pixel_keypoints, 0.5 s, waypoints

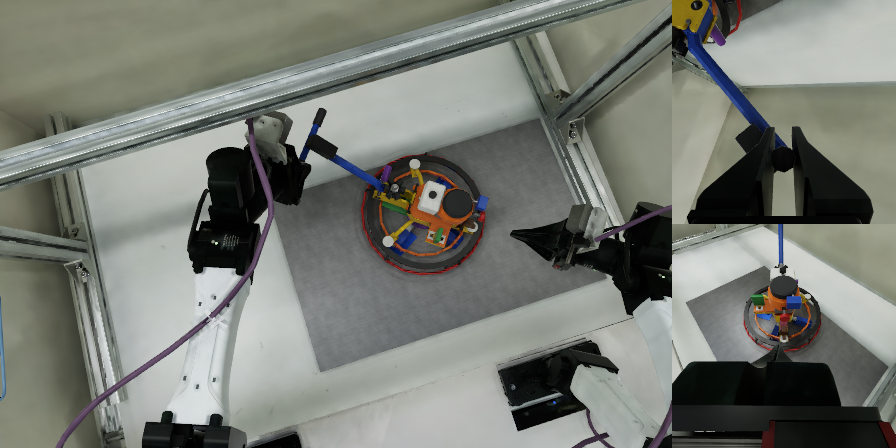R 324 18 811, -89 -32 33, 39 -91 17, 0. L -60 -101 790, 47 -64 61, -88 -31 36, 16. Camera 956, 0 -19 -98

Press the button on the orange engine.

R754550500 L426477500460411497470416504
